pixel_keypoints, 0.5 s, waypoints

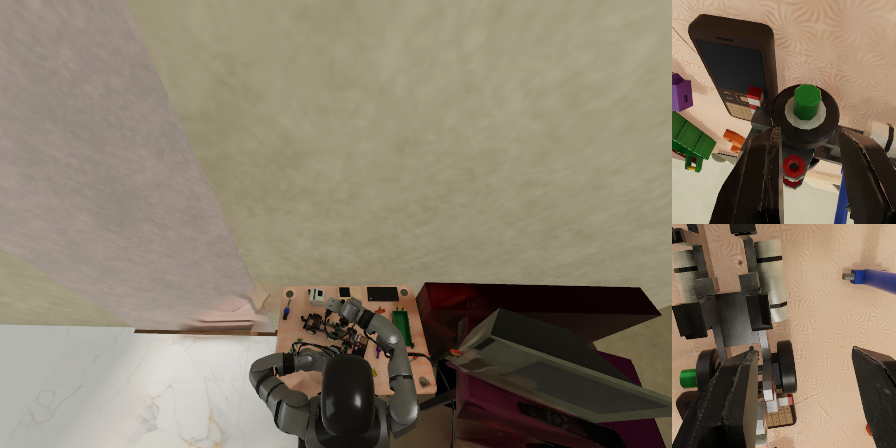R 33 380 1050, -14 55 83, 46 -71 54, 44. L 23 489 1010, 39 24 89, -90 -9 42, 26. Camera 1145, 2 -64 -77

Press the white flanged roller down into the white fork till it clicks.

R515629511495637516507616516 L493700500500686502512693497
